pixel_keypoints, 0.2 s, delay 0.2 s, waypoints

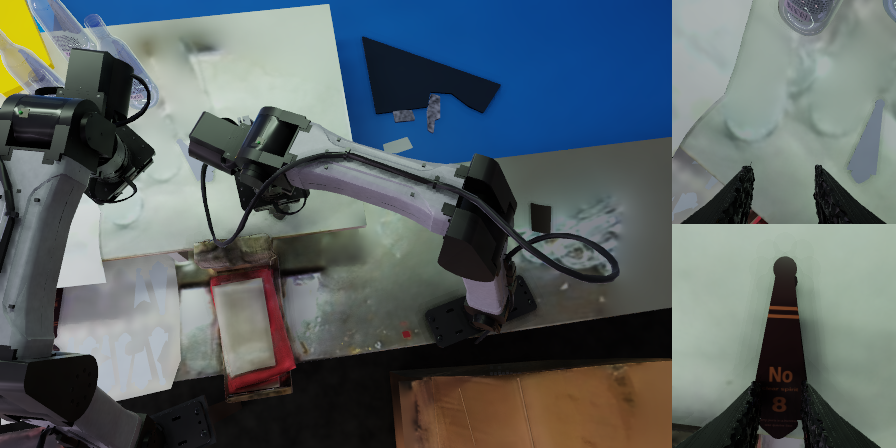R -103 -51 754, -10 11 99, 97 -22 12, 26. L -321 -76 680, -28 7 96, 63 -74 24, 37. Camera 851, 2 -29 -96

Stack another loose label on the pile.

R437439526430467523454458521 L270399500302402501271446499
